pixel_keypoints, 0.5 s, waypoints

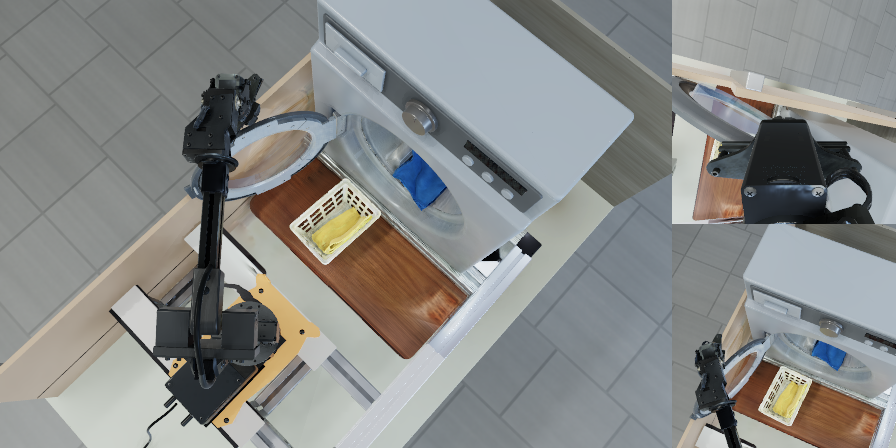R -126 -161 799, 3 -14 99, 45 -88 -14, 0. Camera 1061, 0 -25 -97

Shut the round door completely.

R411409489428399488434382485
